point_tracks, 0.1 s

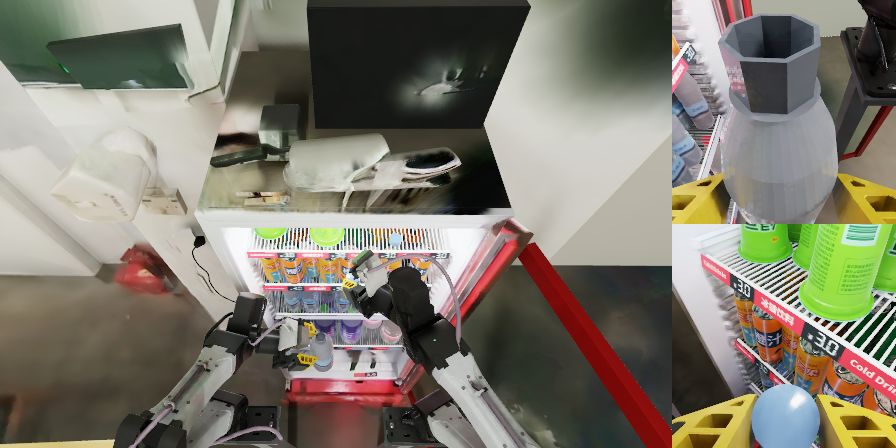R 39 120 802, -60 -32 73, 74 -57 36, 29. L -54 289 861, 92 21 34, 2 82 -57, 51. Camera 1448, -1 -57 -82
0: (392.6, 304.4, 0.715)
1: (345.6, 285.3, 0.794)
2: (361.4, 271.5, 0.811)
10: (263.4, 340.8, 0.820)
11: (313.0, 361.5, 0.840)
12: (313.5, 331.4, 0.881)

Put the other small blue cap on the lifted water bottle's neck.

0: (393.3, 312.9, 0.721)
1: (344.0, 300.8, 0.793)
2: (348.7, 293.4, 0.802)
10: (263.4, 340.8, 0.820)
11: (313.2, 352.9, 0.852)
12: (313.4, 339.5, 0.870)
